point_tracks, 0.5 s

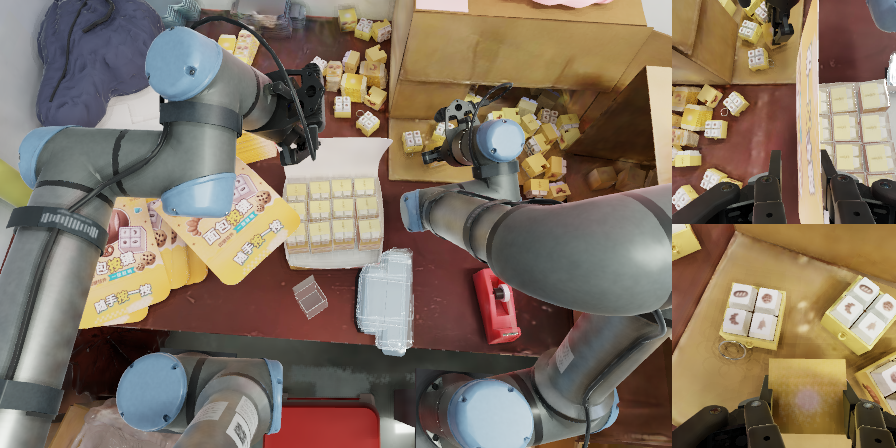R 247 -171 1063, -14 -8 99, 95 -28 12, 42. L -40 -151 731, 40 5 92, 5 100 -8, 25. Camera 968, 1 -36 -93
0: (458.2, 149.6, 0.944)
1: (425.6, 157.2, 1.059)
2: (449.2, 150.5, 1.066)
10: (273.9, 114.1, 0.621)
11: (312.5, 147.4, 0.729)
12: (311.2, 120.8, 0.733)

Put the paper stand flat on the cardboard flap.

0: (457.2, 151.4, 0.951)
1: (425.0, 158.9, 1.066)
2: (448.4, 152.2, 1.073)
10: (273.9, 114.0, 0.621)
11: (312.6, 147.5, 0.729)
12: (311.3, 120.7, 0.732)
